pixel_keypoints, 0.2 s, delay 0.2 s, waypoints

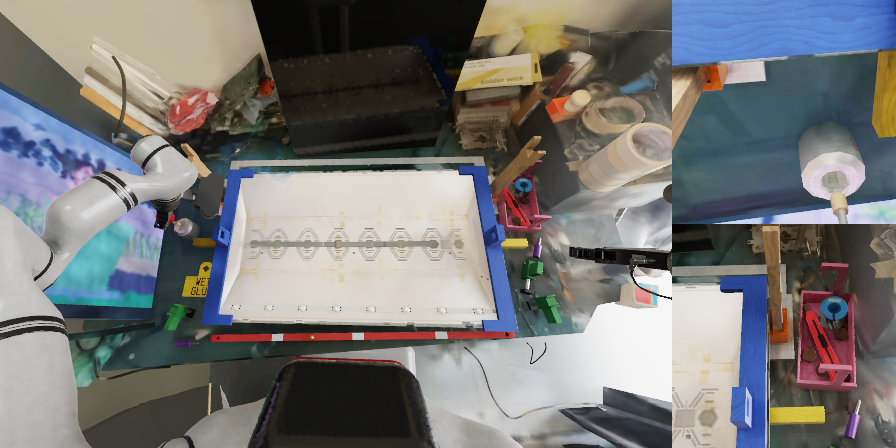R 461 50 494, 6 1 100, 100 0 -6, 53. L -434 -18 710, -50 24 83, -13 93 -34, 32. Camera 750, -6 -35 -94

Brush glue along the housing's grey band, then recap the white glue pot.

R834555500736542500779542500 L336474523333505523339483517
